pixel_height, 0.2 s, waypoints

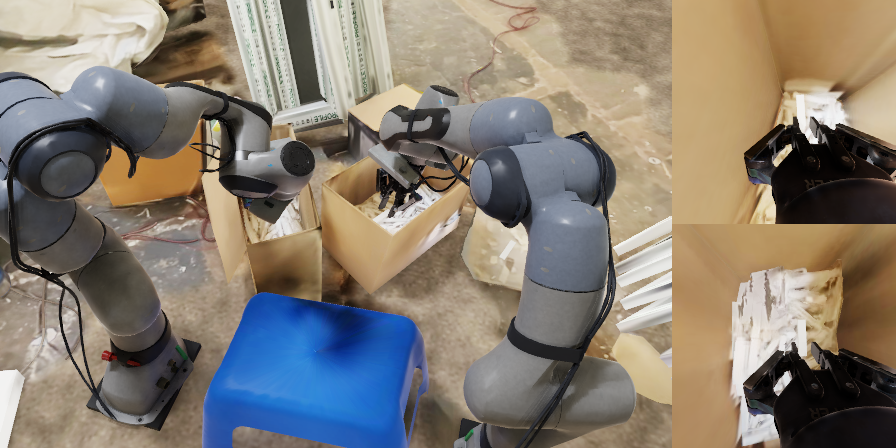R 129 1089 944, -32 93 -20, -64 -5 76, 31. L -175 1017 900, -30 85 43, 90 11 41, 26. Camera 1184, 0 77 64, 100 0 0

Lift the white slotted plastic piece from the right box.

R387210096499500501501 L264204167500500500499
